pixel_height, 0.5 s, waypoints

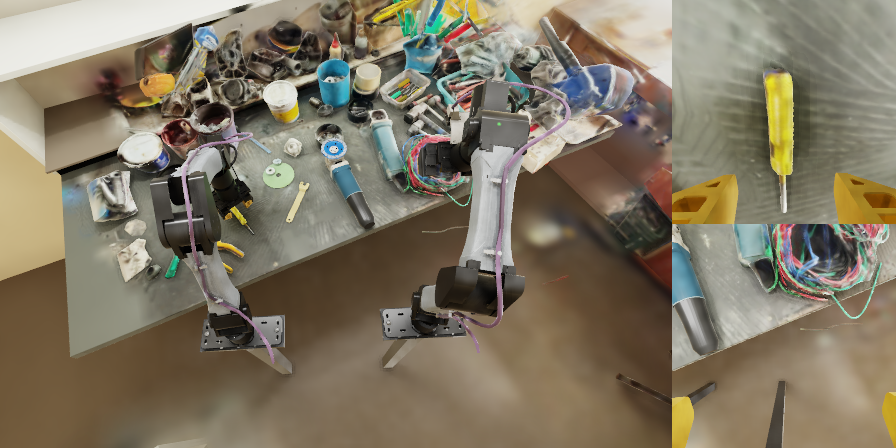R 238 617 480, -4 90 44, 100 2 4, 93. L -306 871 529, 1 100 -1, 78 0 63, 45. Camera 925, -2 88 48, 100 2 0

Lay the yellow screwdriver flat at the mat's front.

L241218010500499500499
